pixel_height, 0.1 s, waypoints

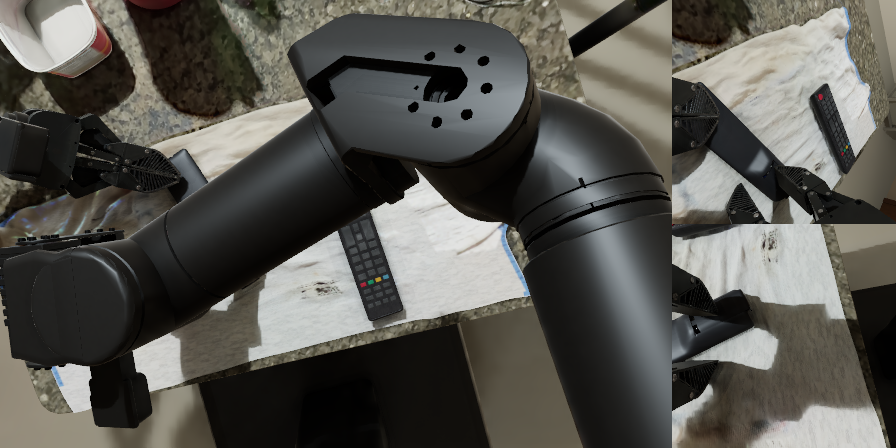R -151 690 -68, 32 95 4, -94 33 -8, 42. L -195 688 31, 75 64 -18, -25 2 -97, 3. Camera 717, 0 100 -4, 100 0 0

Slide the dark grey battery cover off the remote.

R216271023499500499498 L165180021499501502499
